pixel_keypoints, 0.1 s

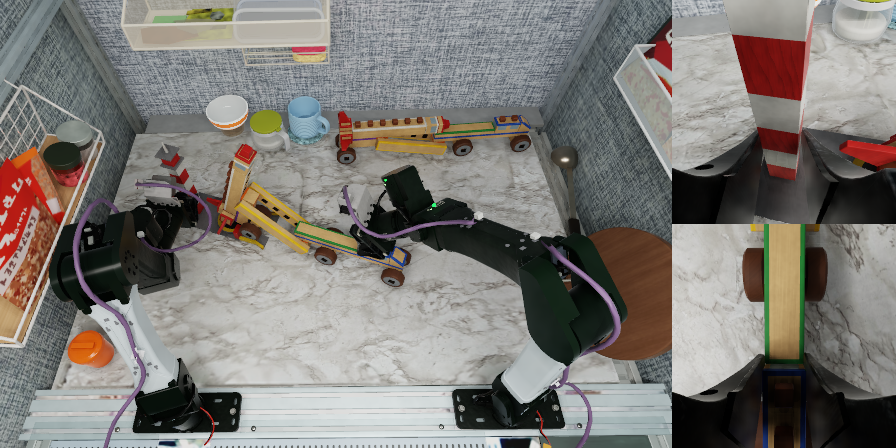R 58 44 891, -66 18 73, 34 -80 50, 32. L -356 -69 987, 12 -81 58, 99 10 -8, 30. Camera 859, -2 -54 -84

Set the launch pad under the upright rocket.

R562513504519531514522521496 L336519500363459500345456500
